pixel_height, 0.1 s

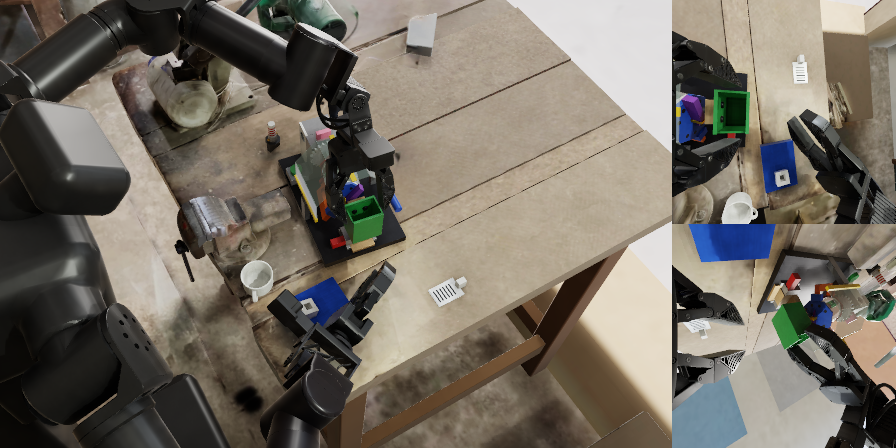R 89 1115 620, 50 15 85, 44 -89 -10, 37. L 56 1089 735, 14 93 -34, -92 -1 -39, 76. Camera 1211, 0 84 55, 100 0 0

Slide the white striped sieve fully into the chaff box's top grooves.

R390274093508511513497 L372202153495490497501
